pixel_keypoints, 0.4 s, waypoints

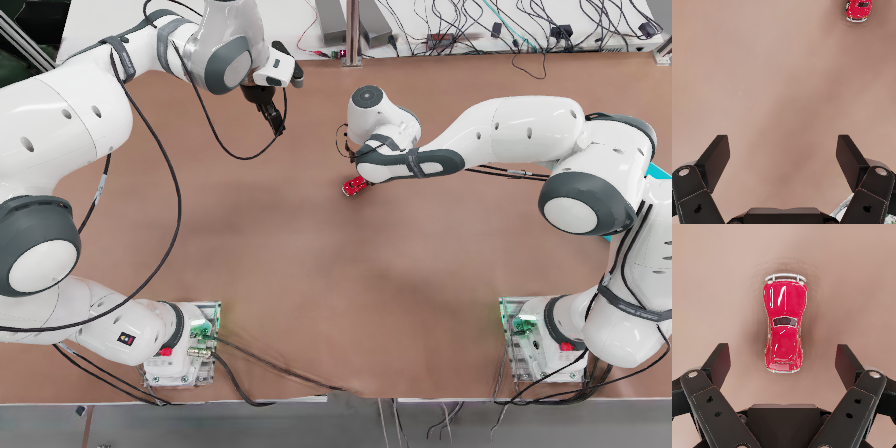R 78 -160 1068, 2 34 94, 53 79 -31, 87. L -171 -262 881, 2 34 94, 53 79 -30, 87. Camera 1030, -3 -34 -94

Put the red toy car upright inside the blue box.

R525412557515421551532458552 L424300500446373499424327501
